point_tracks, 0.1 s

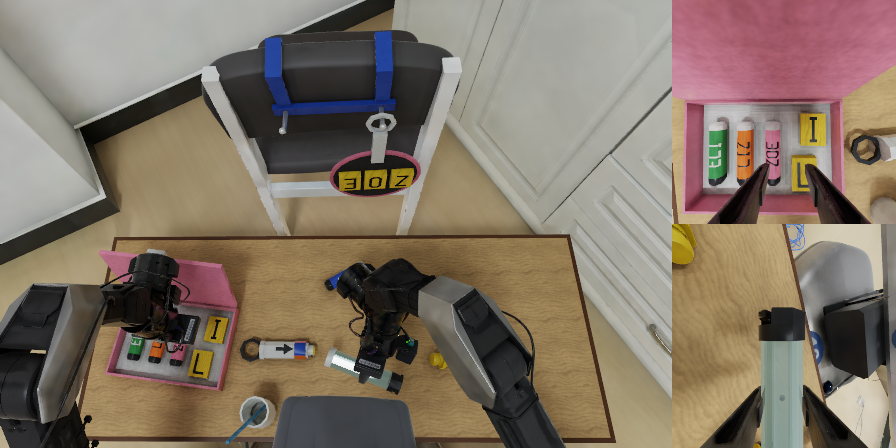R 55 276 862, -18 77 61, -29 55 -78, 32. L -299 209 882, 3 37 93, 99 11 -7, 36. Camera 1276, -2 -41 -91
0: (381.0, 330.7, 0.789)
1: (368.7, 360.1, 0.883)
2: (362.2, 382.4, 0.842)
10: (156.0, 322.2, 0.771)
11: (194.7, 334.5, 0.880)
12: (166.7, 331.0, 0.884)

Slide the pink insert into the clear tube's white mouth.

0: (380.9, 330.6, 0.789)
1: (367.6, 363.3, 0.876)
2: (363.1, 378.6, 0.848)
10: (153.0, 319.4, 0.783)
11: (191.9, 329.2, 0.895)
12: (164.3, 325.7, 0.899)
